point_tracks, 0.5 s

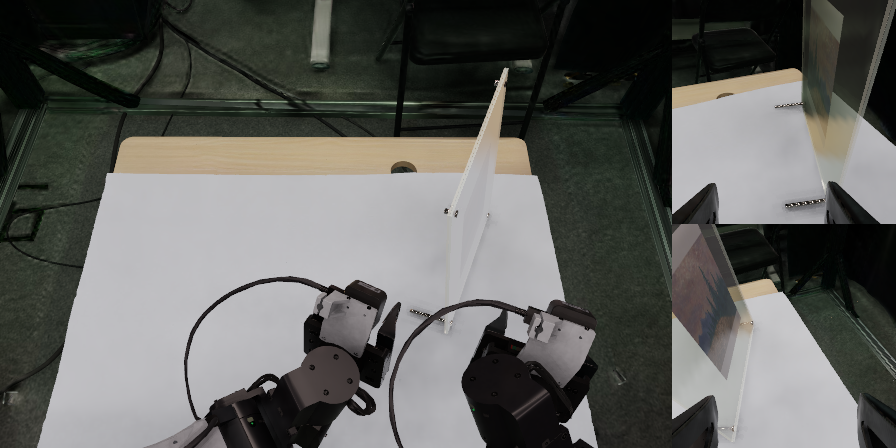R 225 121 641, 33 -53 78, 93 31 -19, 69. L 48 100 702, 47 -59 66, 88 35 -31, 53. Camera 849, -1 -50 -86
0: (525.3, 413.1, 0.547)
1: (494.7, 316.4, 0.649)
2: (572.0, 343.3, 0.632)
10: (328.4, 377.4, 0.623)
11: (400.7, 315.1, 0.690)
12: (348.2, 292.3, 0.713)

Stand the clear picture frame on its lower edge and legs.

0: (578.2, 420.4, 0.527)
1: (526.5, 326.8, 0.634)
2: (607.2, 348.3, 0.621)
10: (387.8, 369.8, 0.621)
11: (455.8, 301.7, 0.681)
12: (394.9, 282.7, 0.711)
